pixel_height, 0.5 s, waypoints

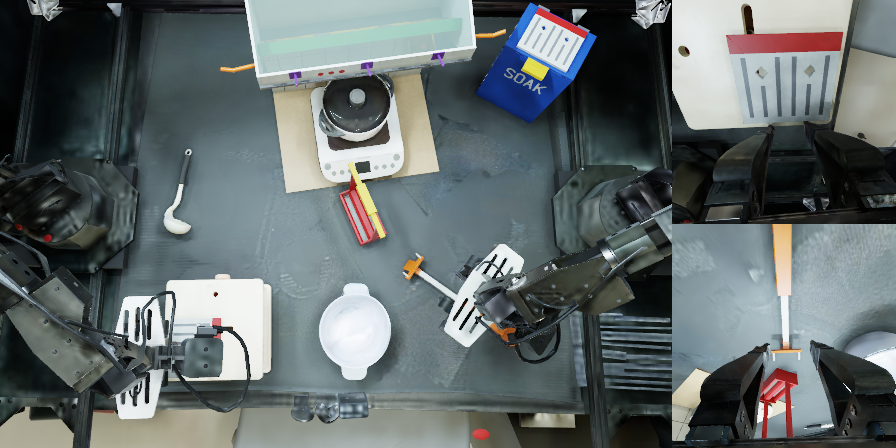R 189 790 52, -14 98 10, -60 0 -80, 39. L -258 746 -43, 0 100 1, 4 1 -100, 29. Camera 870, 0 98 20, 100 0 0

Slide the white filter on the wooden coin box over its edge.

R452288079500500500499 L177351123500500500499
